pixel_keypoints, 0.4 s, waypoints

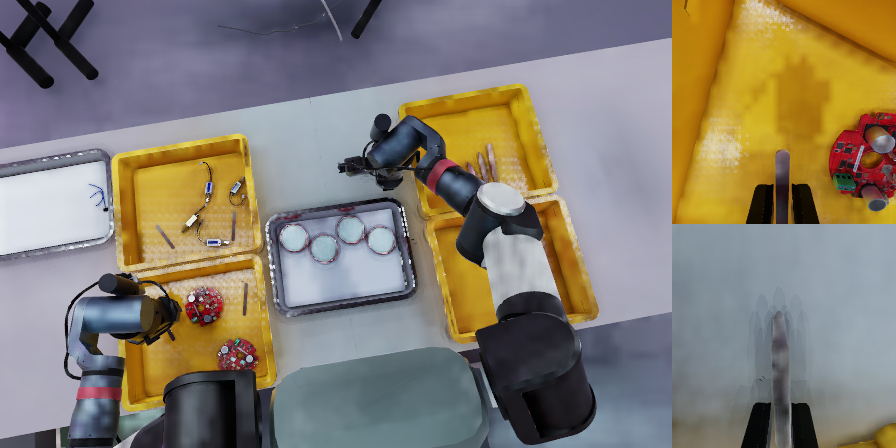R 121 -139 1207, -3 9 100, -13 -99 8, 10. L -400 226 1093, 1 26 97, 84 -53 13, 7. Camera 1168, -1 -26 -97

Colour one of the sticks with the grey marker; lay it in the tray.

R564393443554415450553403449 L314618448347617452341626455
